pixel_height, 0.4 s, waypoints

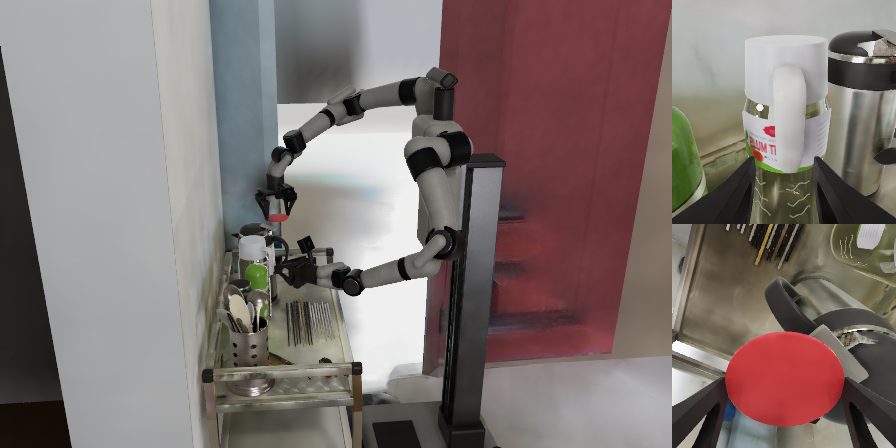R -189 659 1889, 2 100 0, -85 1 -52, 71. L -161 753 1693, -85 2 52, 52 1 85, 36. Camera 957, 0 34 94, 100 0 0

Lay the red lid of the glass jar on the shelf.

R287218260500492501493 L285278178501479498542
